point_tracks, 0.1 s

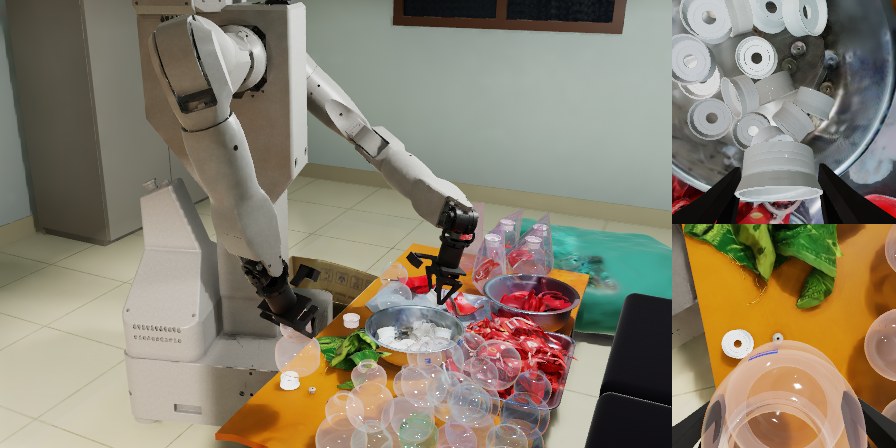R -81 226 1543, 31 69 66, 77 23 -60, 72. L 259 185 1825, -24 93 29, -22 -34 91, 48. Base. Camera 935, 0 -94 -34
0: (278.4, 293.9, 1.465)
1: (282.9, 322.0, 1.571)
2: (314.3, 335.3, 1.516)
10: (450.7, 253.3, 1.790)
11: (432.6, 290.5, 1.856)
12: (441.8, 302.1, 1.794)
base: (0.000, 0.000, 0.000)

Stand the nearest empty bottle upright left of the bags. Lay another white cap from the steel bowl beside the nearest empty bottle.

0: (280.4, 291.7, 1.461)
1: (286.6, 320.8, 1.565)
2: (315.6, 332.7, 1.514)
10: (450.1, 248.9, 1.792)
11: (432.8, 287.3, 1.851)
12: (439.9, 296.2, 1.803)
